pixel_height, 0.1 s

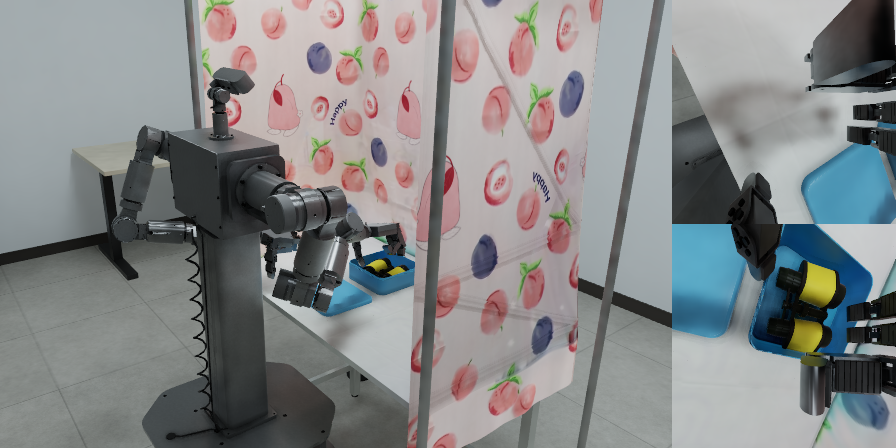R 142 775 1804, 2 100 4, -94 3 -35, 110, tips -59 -35 151, -96 -160 147, -72 -180 144, -6 -90 63. L -166 815 1801, -6 97 -23, 74 20 64, 123, tips -62 50 146, -91 186 128, -72 216 121, -11 105 32. Camera 874, 0 34 94, 100 0 0

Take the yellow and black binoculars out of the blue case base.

R382255105506503508508t500501500i499498500m499498500r500500500 L286270057500500500501t501500500i501499500m500500500
